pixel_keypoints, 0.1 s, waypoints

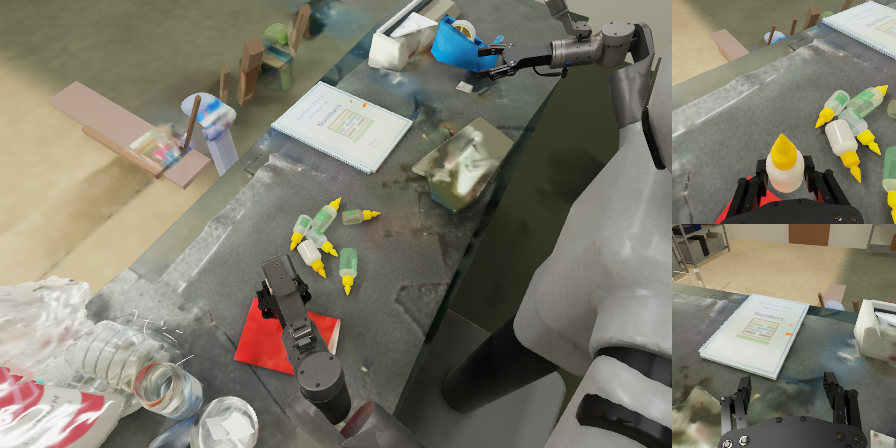R 336 -369 912, -95 1 32, 17 -83 54, 72. L -108 106 728, -37 -43 82, 91 -35 22, 36. Camera 761, 0 -54 -84

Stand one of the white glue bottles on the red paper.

L465697488447625484427644483
